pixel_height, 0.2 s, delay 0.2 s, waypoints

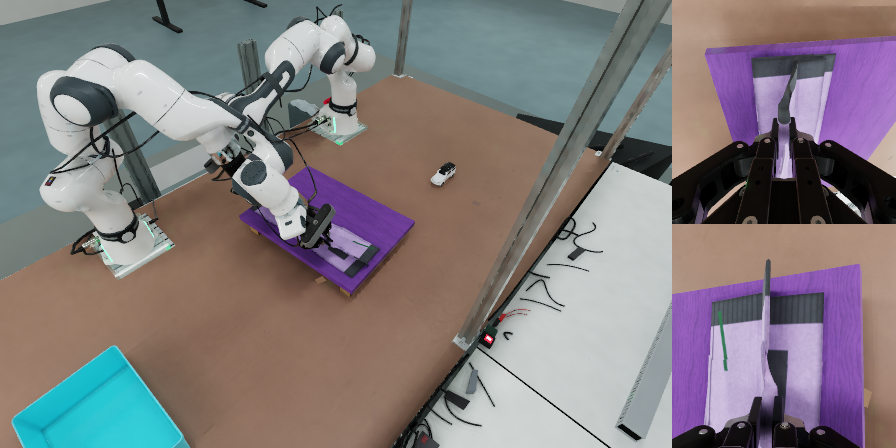R -24 862 737, 49 86 14, -56 43 -71, 12. L -257 856 935, 39 92 2, 59 -26 77, 12. Camera 1018, 0 73 68, 100 0 0

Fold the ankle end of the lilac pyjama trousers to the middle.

R328241156499499501491 L258194163500500500492
